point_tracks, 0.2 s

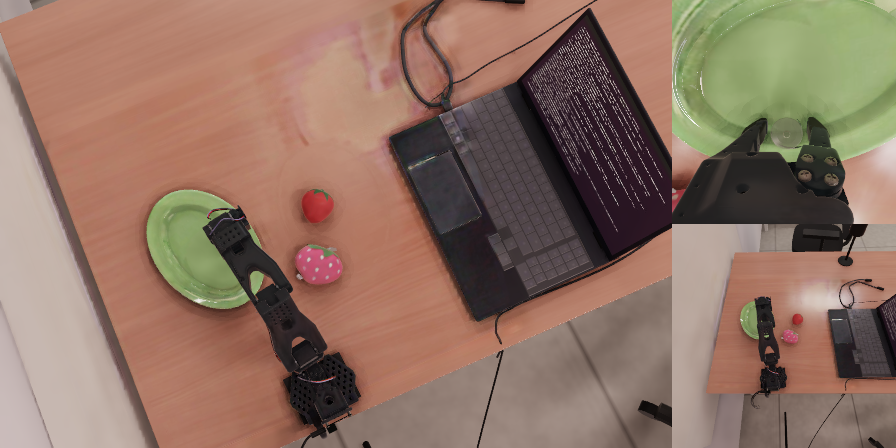R -171 28 1600, -1 21 98, -52 -84 18, 31. Camera 1587, 0 -21 -98
0: (223.0, 226.0, 1.483)
1: (238.6, 254.7, 1.596)
2: (223.1, 228.4, 1.605)

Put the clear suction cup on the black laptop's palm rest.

0: (225.5, 225.4, 1.483)
1: (242.0, 255.2, 1.595)
2: (224.8, 227.4, 1.605)
